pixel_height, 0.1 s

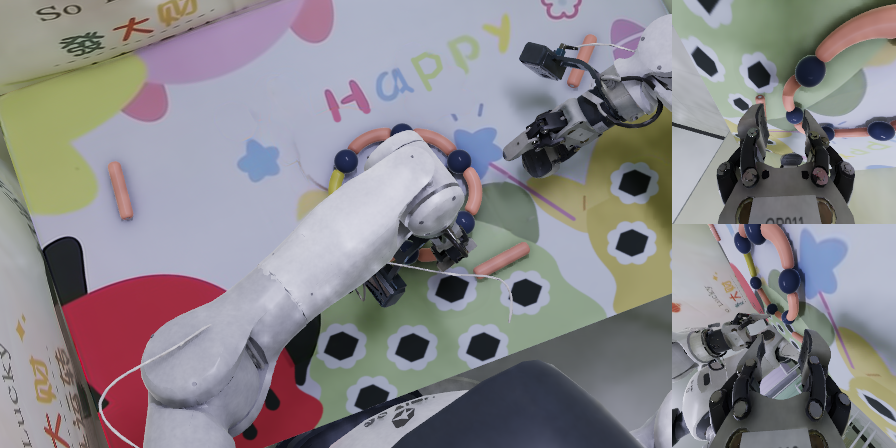R 249 1197 370, -74 57 -36, 61 79 0, 48. L 147 1223 259, 24 97 -7, -58 20 79, 48. Camera 1282, 0 97 23, 100 0 0

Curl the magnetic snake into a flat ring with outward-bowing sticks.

R519159089500500500501 L447240077501500499501
